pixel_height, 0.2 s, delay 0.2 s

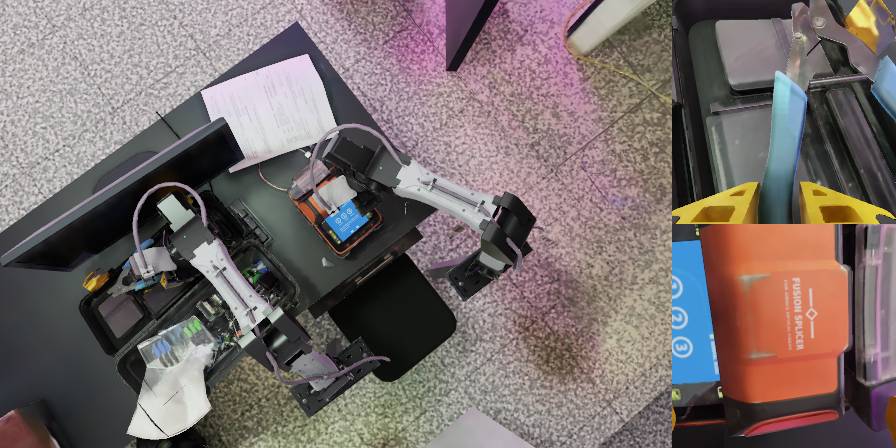R 22 1289 229, -31 95 0, -59 -19 79, 93. L -366 1260 29, -61 66 -43, -46 15 88, 16. Camera 1429, 0 99 11, 100 0 0

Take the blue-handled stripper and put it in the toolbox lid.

R345185140500500500501 L164275141492500493484
